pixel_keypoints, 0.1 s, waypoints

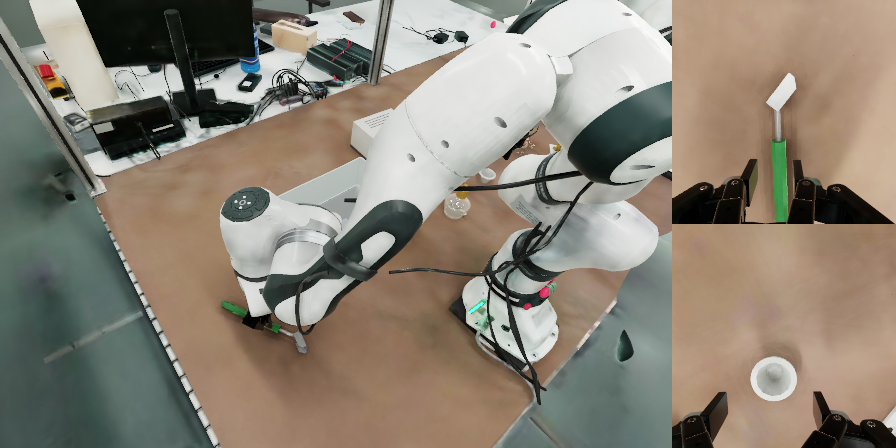R 506 -207 1143, -7 64 76, 96 -16 22, 77. L -137 197 767, -3 66 75, -44 67 -60, 36. Camera 788, 7 -65 -76

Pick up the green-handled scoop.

R673356501643407499671401501 L431607540432662537444635531
